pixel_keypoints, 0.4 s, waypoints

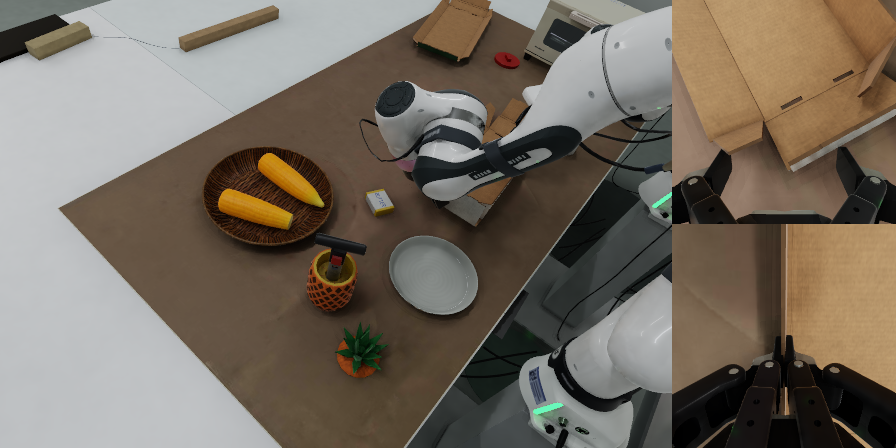R 461 -144 1105, -19 66 73, -79 -55 29, 4. L 215 -77 1017, 34 36 87, 41 77 -49, 88. Camera 761, 13 -60 -79

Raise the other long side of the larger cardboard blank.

R705368514684428513678423512 L567397542588468523573419533
